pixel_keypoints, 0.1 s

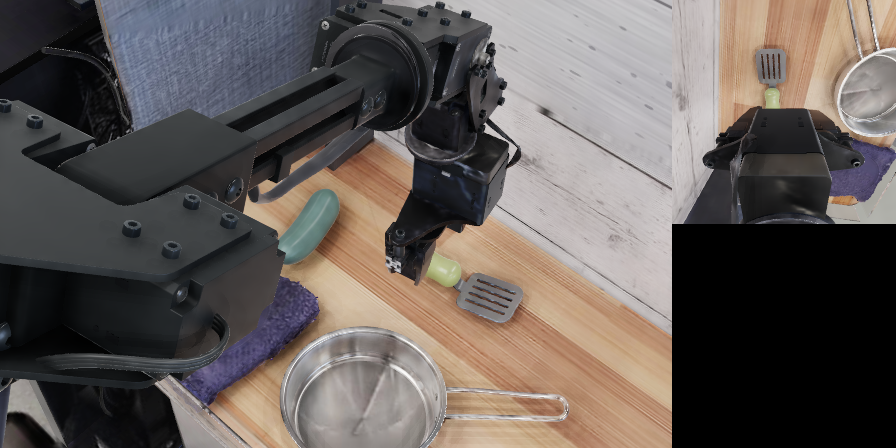R 60 10 590, 2 62 78, -53 67 -52, 42. Camera 528, 0 -61 -79

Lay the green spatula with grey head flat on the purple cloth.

R615328527625475524575577523
